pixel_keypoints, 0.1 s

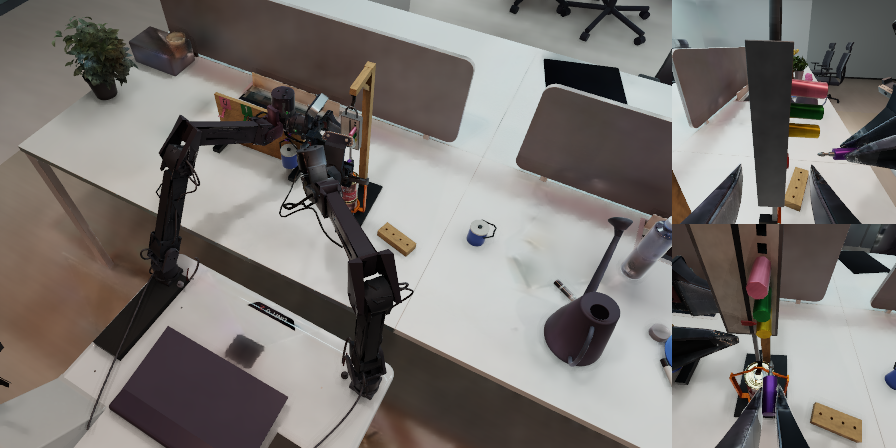R 25 -147 1258, 39 -37 85, 91 28 -30, 10. L 19 -221 1306, 91 33 -24, -41 71 -58, 46. Camera 1189, 0 -60 -80

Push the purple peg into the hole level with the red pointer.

R491428494506403492512406496 L467355500502386500512363500
